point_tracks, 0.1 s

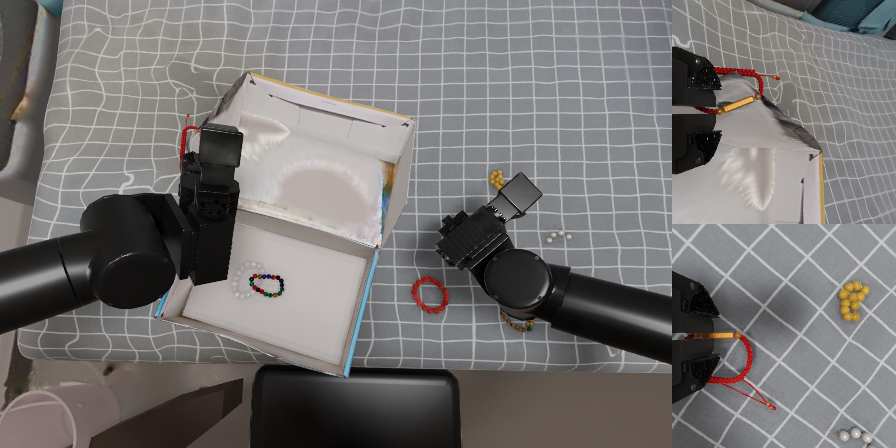R 253 30 807, 24 4 97, 64 75 -19, 6. L -221 -107 676, -28 -53 80, 93 7 37, 6. Camera 868, -5 -20 -98
0: (464.4, 238.5, 0.691)
1: (455.9, 233.8, 0.810)
2: (464.7, 243.4, 0.805)
10: (208.3, 194.8, 0.580)
11: (214.7, 162.5, 0.681)
12: (198.6, 160.5, 0.671)

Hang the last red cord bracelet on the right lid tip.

0: (465.2, 237.9, 0.669)
1: (457.3, 234.0, 0.787)
2: (464.3, 241.6, 0.783)
10: (209.8, 194.8, 0.581)
11: (220.1, 163.0, 0.684)
12: (196.4, 160.2, 0.670)
